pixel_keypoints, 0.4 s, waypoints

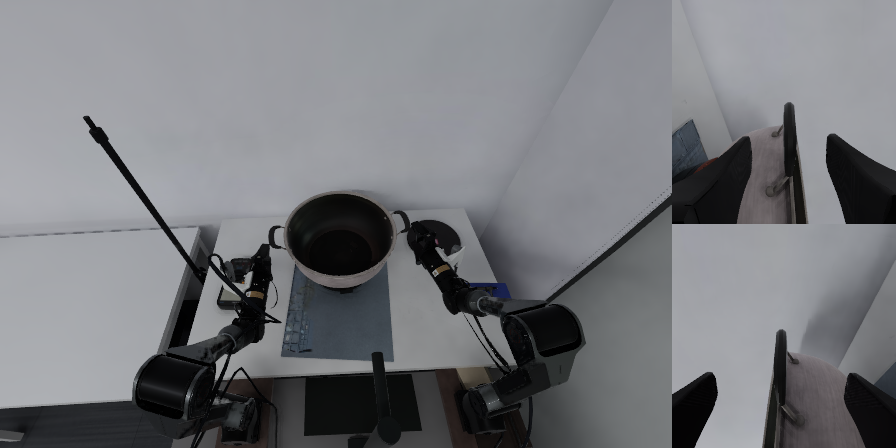R 236 34 868, -32 -69 65, 17 63 75, 88. L -199 88 836, 3 -74 68, 11 -67 -73, 51. Camera 891, -2 -65 -76

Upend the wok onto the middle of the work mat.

R597555517577498534575518497 L424590517432526521432545512
